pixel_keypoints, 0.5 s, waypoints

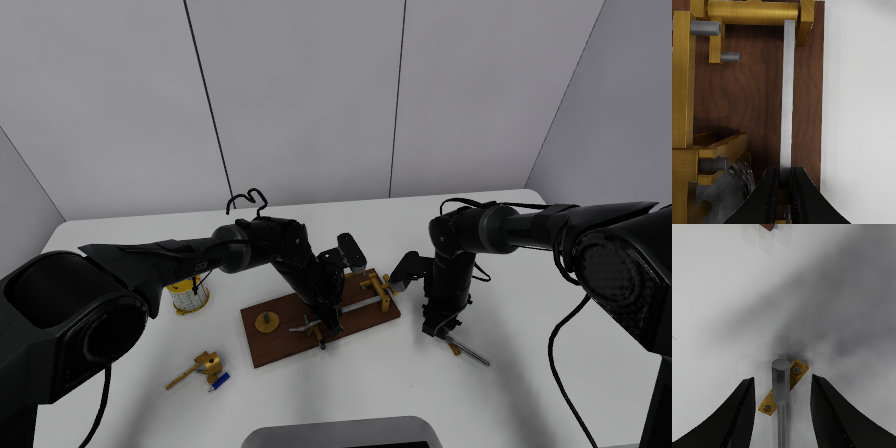R 187 175 676, 9 76 65, 60 -56 57, 29. L -4 152 684, 34 60 72, 36 63 -69, 7. Camera 635, -1 -73 -69

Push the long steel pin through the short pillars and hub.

R610594526597675523610643526 L471577500499635503496622496
